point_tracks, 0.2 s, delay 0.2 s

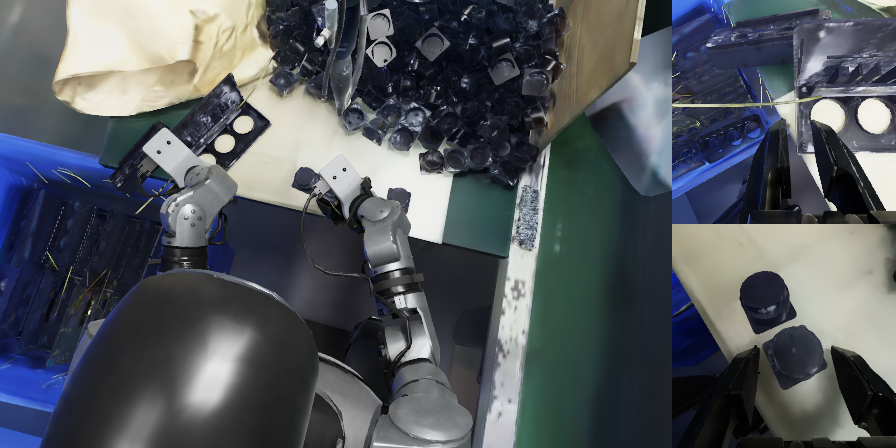R -5 -61 774, -45 -34 82, 75 -64 15, 56. L -255 -87 743, -48 -23 85, 66 -73 18, 19. Camera 757, -1 -23 -97
0: (367.7, 211.3, 0.675)
1: (317.3, 203.3, 0.768)
2: (349.2, 176.8, 0.780)
10: (203.8, 184.0, 0.642)
11: (196.6, 165.8, 0.747)
12: (180.3, 181.8, 0.740)

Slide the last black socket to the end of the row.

0: (374.9, 212.5, 0.645)
1: (321.6, 203.7, 0.738)
2: (354.8, 176.1, 0.749)
10: (203.8, 184.0, 0.642)
11: (196.3, 166.1, 0.747)
12: (180.5, 181.6, 0.740)
